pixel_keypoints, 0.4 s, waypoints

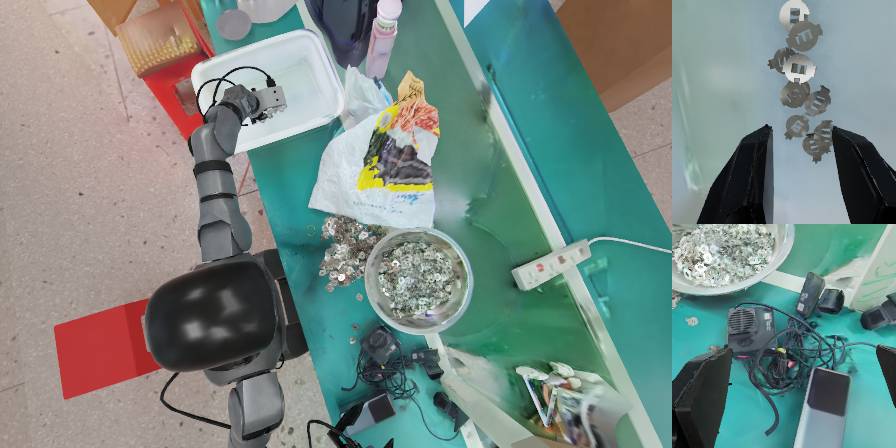R 75 390 603, 62 -41 68, 64 76 -13, 80. L -212 -329 899, 10 -22 97, 29 94 18, 30. Camera 875, 0 -18 -98

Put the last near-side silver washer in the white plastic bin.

R501875500522767500555831500 L449288376460328393460304400
